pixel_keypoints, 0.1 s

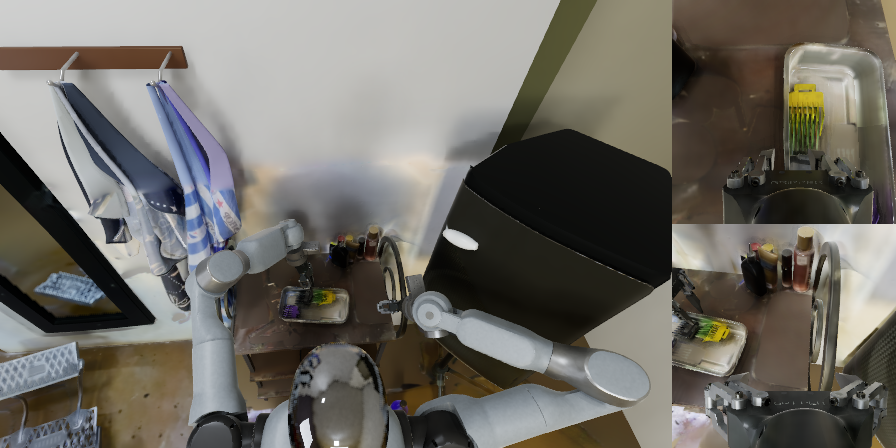R 186 253 1114, -15 14 98, 98 -13 17, 102. L -92 254 1338, 23 73 65, -3 67 -74, 41. Camera 1235, 3 -65 -76

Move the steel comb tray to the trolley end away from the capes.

L469570510477606513478592506
